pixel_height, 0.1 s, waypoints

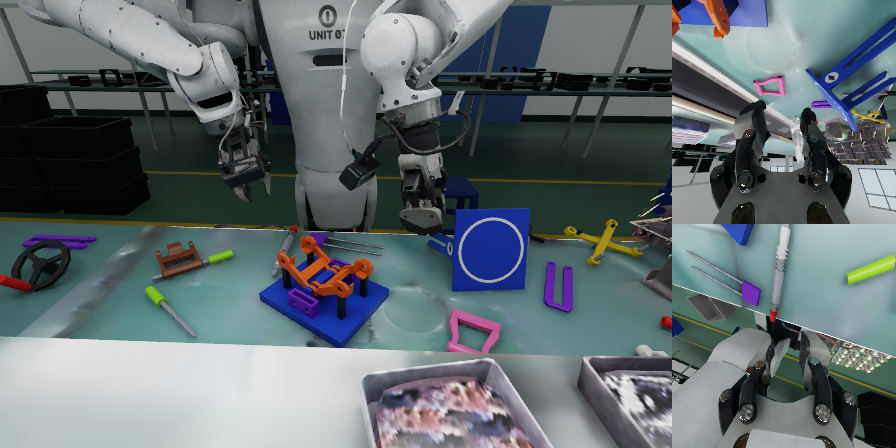R -162 278 624, 27 96 6, -95 28 -15, 34. L 148 236 433, 25 95 -18, 57 0 82, 44. Camera 394, 0 49 87, 100 0 0

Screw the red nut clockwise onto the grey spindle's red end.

R270208091500516501499 L465223159498504497499
